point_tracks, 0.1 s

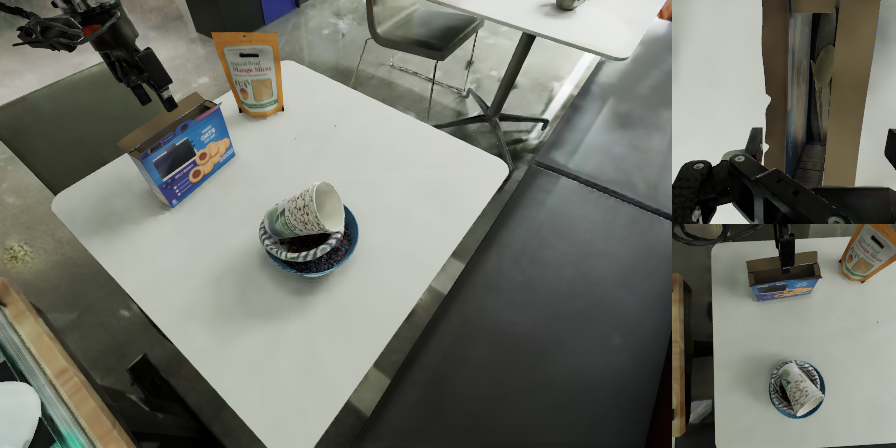R -332 -220 616, 21 66 72, -81 -30 51, 89. Camera 568, -1 -56 -83
0: (116.6, 39.6, 0.529)
1: (176.5, 111.2, 0.589)
2: (145.9, 104.1, 0.644)

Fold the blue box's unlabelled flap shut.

0: (118.2, 39.9, 0.531)
1: (177.7, 111.3, 0.589)
2: (147.3, 104.3, 0.645)
